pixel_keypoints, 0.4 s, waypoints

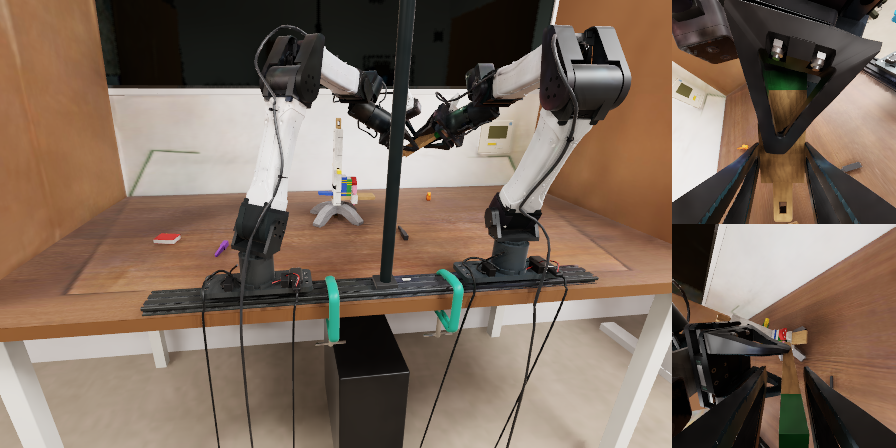R 232 -226 941, -65 22 73, 68 59 43, 39. L 210 -218 952, 86 46 24, -18 70 -69, 44. Camera 378, 0 -93 -36

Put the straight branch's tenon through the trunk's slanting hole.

R627344501584370510589378492 L541344501577388505578372497
